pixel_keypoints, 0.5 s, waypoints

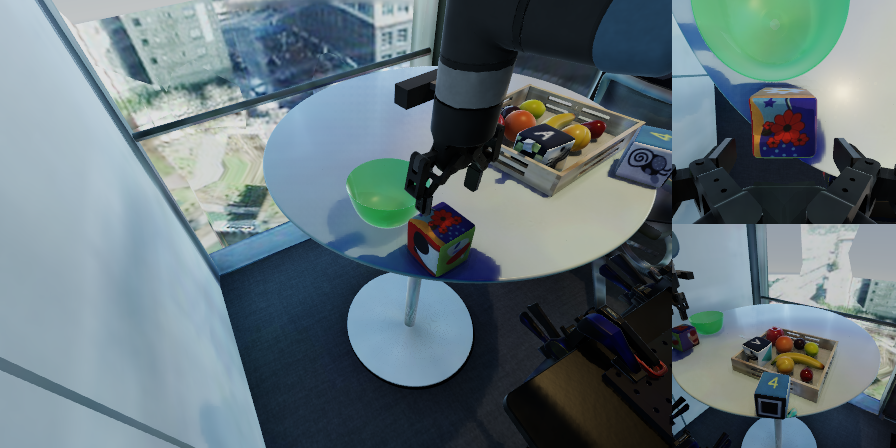R 165 -40 475, 10 69 72, 86 -42 28, 85. Camera 463, -9 -69 -72

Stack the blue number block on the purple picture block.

R694282681639394681701381621
